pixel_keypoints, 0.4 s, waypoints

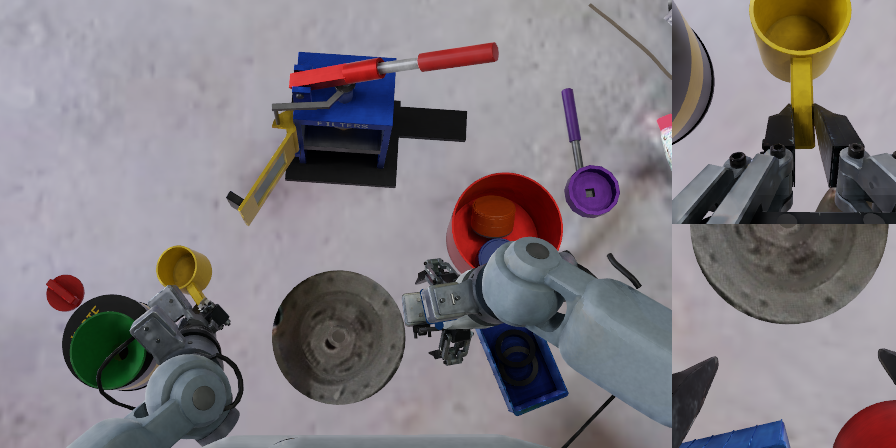R 128 137 1221, -29 24 93, -17 -97 19, 101. L -198 119 1234, -10 -26 96, 77 -63 -9, 14. Camera 1329, 0 -19 -98

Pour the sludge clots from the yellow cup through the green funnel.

R622621500595703500578577500 L363606546351558537340571532
